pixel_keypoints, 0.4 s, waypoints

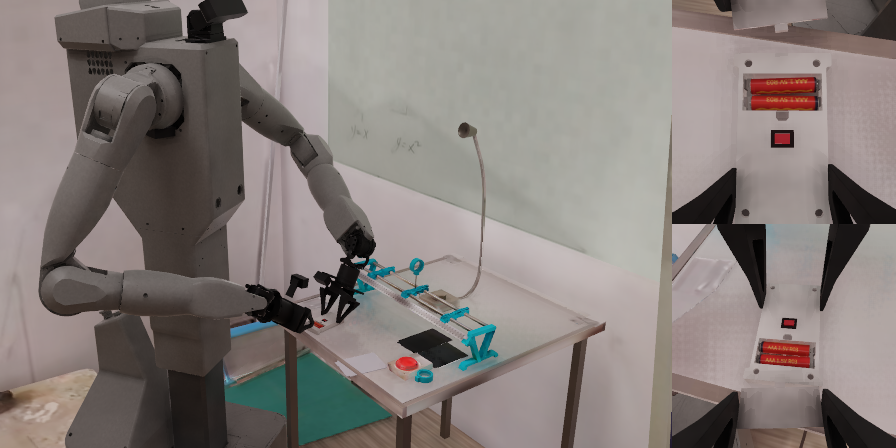R -87 255 1944, 49 33 81, 77 28 -58, 51. L -11 251 2024, -37 93 -4, -69 -25 68, 55. Camera 950, 0 -94 -34

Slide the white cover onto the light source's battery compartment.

R446634509462643508479656510 L513576500489630499505642502
